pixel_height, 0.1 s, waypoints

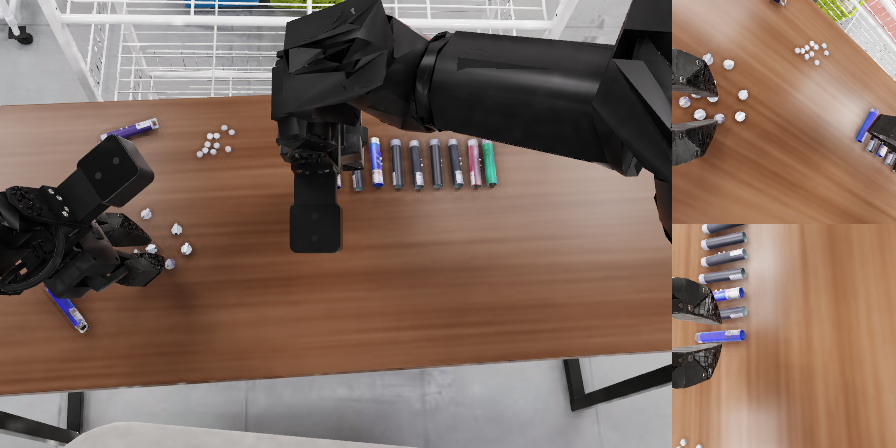R 37 812 368, 14 97 19, -99 14 2, 19. L -170 811 258, 35 90 27, 59 2 -81, 23. Camera 901, 5 94 34, 100 -5 0

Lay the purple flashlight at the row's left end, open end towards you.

R332180111508515531499 L139197099500504515504
